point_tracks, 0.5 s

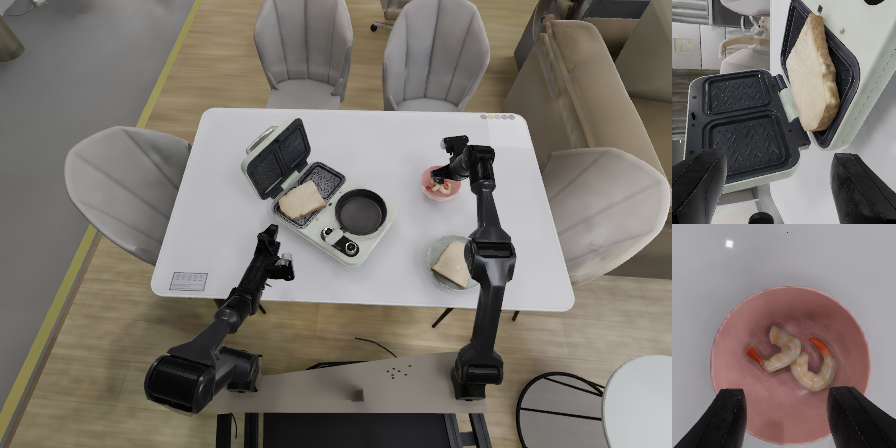R 345 -150 1112, -5 8 100, 99 -15 6, 43. L -167 37 968, 23 -67 71, -4 72 70, 54. Camera 1035, -2 -47 -88
0: (461.7, 167.1, 0.992)
1: (436.4, 177.6, 1.110)
2: (456.0, 174.7, 1.114)
10: (257.6, 271.2, 0.883)
11: (275.7, 246.7, 0.993)
12: (273.6, 227.9, 0.942)

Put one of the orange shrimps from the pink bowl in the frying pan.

0: (455.7, 165.8, 1.032)
1: (431.4, 173.5, 1.149)
2: (450.2, 172.8, 1.153)
10: (259.1, 271.1, 0.893)
11: (276.8, 248.7, 1.007)
12: (275.5, 229.3, 0.957)
